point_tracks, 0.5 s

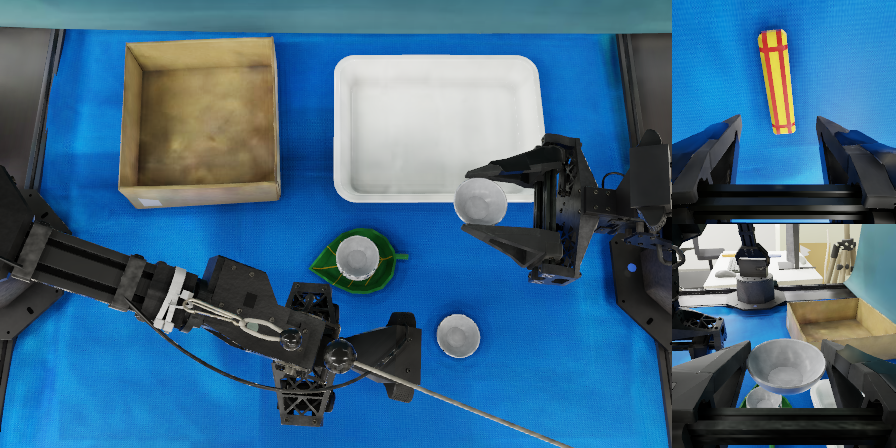R 148 -23 619, -99 -12 3, 13 -95 29, 53. L -32 163 727, 1 29 96, -6 96 -29, 56. Camera 798, 0 -28 -96
0: (593.8, 215.8, 0.615)
1: (476.4, 235.0, 0.608)
2: (480.2, 169.6, 0.629)
10: (303.6, 348.6, 0.612)
11: (307.1, 389.1, 0.716)
12: (311.9, 325.9, 0.738)

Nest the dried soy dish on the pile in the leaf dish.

0: (593.8, 215.9, 0.615)
1: (477.5, 216.2, 0.614)
2: (479.2, 187.6, 0.623)
10: (305.9, 326.0, 0.548)
11: (293.4, 376.7, 0.651)
12: (329.6, 303.1, 0.674)
